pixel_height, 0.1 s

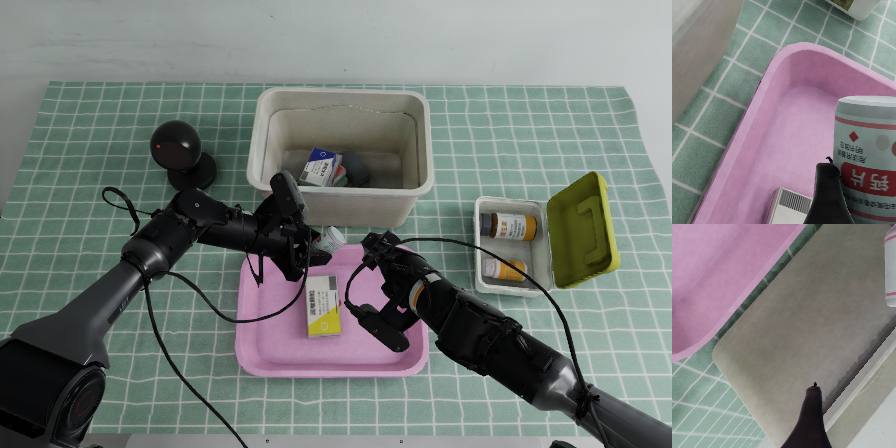R 67 648 290, -33 64 69, -67 -68 31, 57. L -28 695 321, 76 65 10, 34 -25 -91, 35. Camera 862, 0 89 46, 100 0 0

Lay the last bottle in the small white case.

R372258217505491497499 L327252164492507491495
